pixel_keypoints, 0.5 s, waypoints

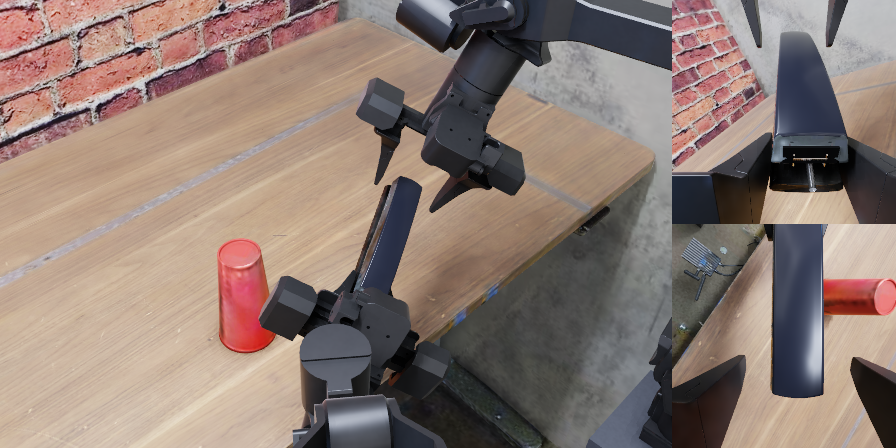R 79 -39 814, -43 73 52, -89 -43 -13, 65. L 32 68 783, 19 -64 75, 89 43 14, 33. Camera 724, 0 -76 -65

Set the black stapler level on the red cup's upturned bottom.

R612354525592508523522455523 L509730500538602497522590503
